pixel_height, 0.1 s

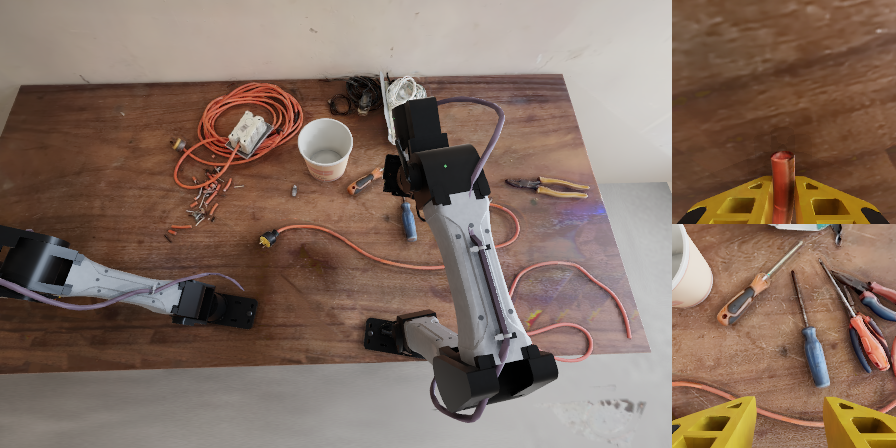R 136 572 305, 8 89 45, 99 -1 -15, 33. L -659 797 135, 6 100 -1, 98 -6 -20, 9. Camera 826, 0 94 35, 100 0 0

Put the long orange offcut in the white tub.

R407179254500500500501 L047287046501500506491
